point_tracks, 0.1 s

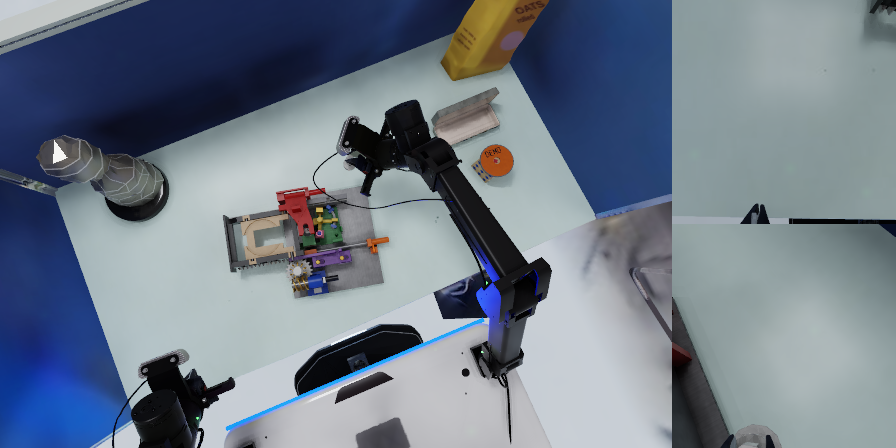R 33 -142 862, -66 -5 75, 32 -92 22, 13. L -265 280 741, -17 -30 94, 93 -36 5, 0. Camera 968, 0 -15 -99
0: (393.6, 153.8, 0.772)
1: (348.6, 165.0, 0.858)
2: (353.4, 151.6, 0.866)
10: (180.9, 424.2, 0.628)
11: (198.7, 372.6, 0.741)
12: (188.5, 376.7, 0.740)

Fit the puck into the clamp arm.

0: (387.8, 162.2, 0.756)
1: (343.0, 172.3, 0.842)
2: (345.7, 163.9, 0.847)
10: (180.9, 424.3, 0.628)
11: (198.7, 372.7, 0.741)
12: (188.5, 376.8, 0.740)
